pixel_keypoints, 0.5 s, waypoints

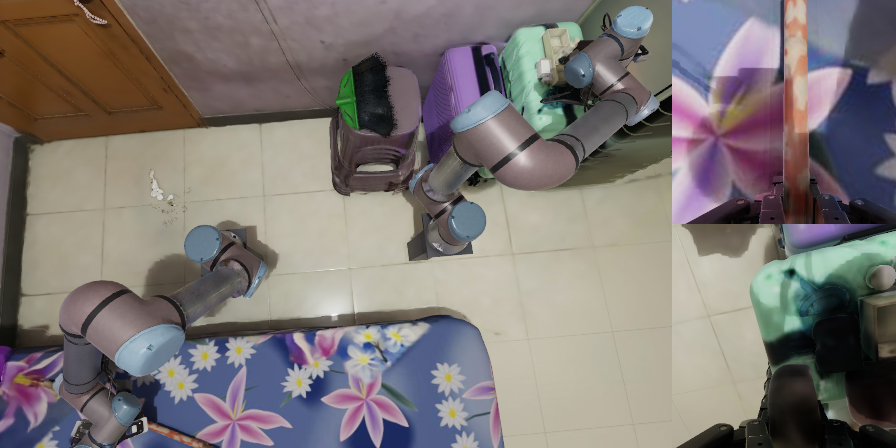R 803 -398 1147, 36 24 90, 15 -97 20, 36. L -670 615 1198, -18 13 98, 34 -92 19, 21. Camera 1824, 0 -20 -98

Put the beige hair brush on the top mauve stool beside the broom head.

R771270495760311499760302492 L280807507296779505293789508
